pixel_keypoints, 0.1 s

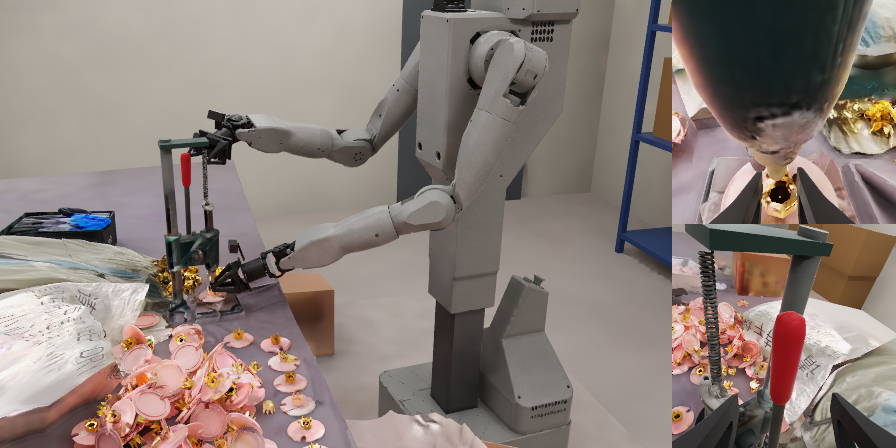R -371 -182 1921, -35 48 -80, -93 -30 23, 56. L -333 171 1947, -92 37 -11, -24 -33 91, 20. Base. Camera 906, 0 -94 -34

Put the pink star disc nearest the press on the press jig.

R386375500376405501353396500 L420568501379589498380595504 B500500500
